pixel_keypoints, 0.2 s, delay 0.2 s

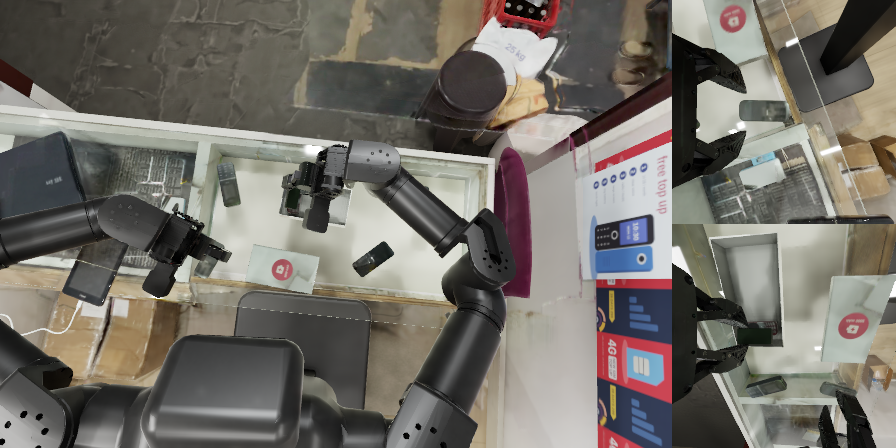R -106 -93 976, -43 7 90, -89 -22 -40, 29. L -323 62 975, -1 15 99, -89 -46 6, 67. Camera 1006, 1 -15 -99

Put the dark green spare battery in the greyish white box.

R476438512466452508454448514 L363529513364524511395549511
